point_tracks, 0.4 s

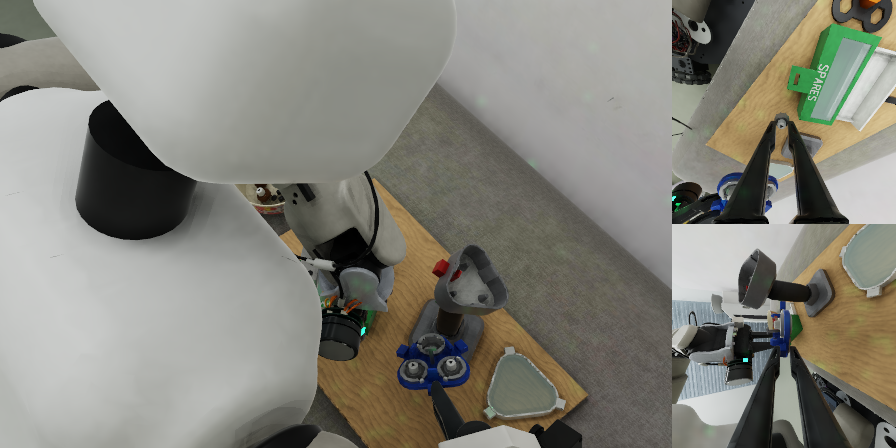R 98 162 743, -19 -60 78, 18 76 62, 7. L 23 108 830, 0 59 81, 18 -80 58, 9. Camera 819, 0 -56 -83
0: (482.7, 508.0, 0.650)
1: (438.8, 386.9, 0.735)
2: (441.7, 405.1, 0.752)
10: (361.3, 264.4, 0.733)
11: (360.4, 315.3, 0.838)
12: (356.0, 339.2, 0.821)

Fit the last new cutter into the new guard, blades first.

0: (482.8, 507.8, 0.650)
1: (439.3, 389.3, 0.737)
2: (441.4, 402.6, 0.750)
10: (361.5, 231.8, 0.727)
11: (361.5, 296.9, 0.825)
12: (359.8, 312.9, 0.813)
